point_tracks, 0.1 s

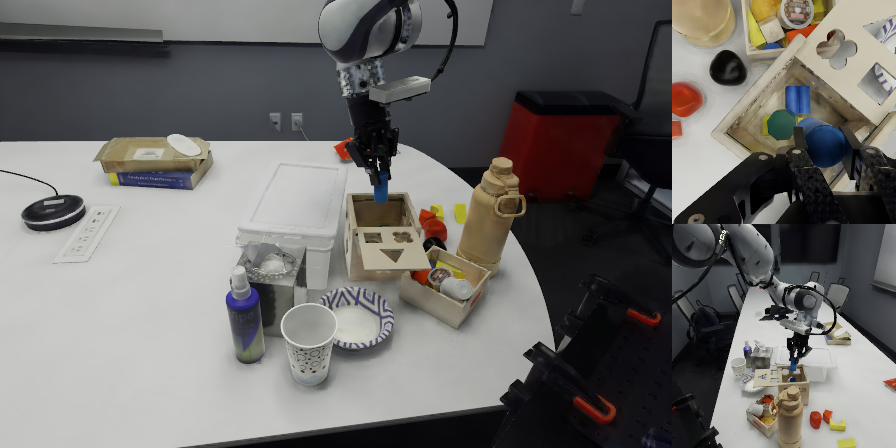R 91 -95 820, 22 93 30, -72 36 -60, 29. Camera 592, 3 -83 -56
0: (369.1, 117.8, 0.784)
1: (388.3, 173.7, 0.835)
2: (372.5, 180.8, 0.805)

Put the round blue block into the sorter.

0: (366.9, 139.9, 0.808)
1: (383.4, 194.9, 0.848)
2: (377.2, 198.1, 0.836)
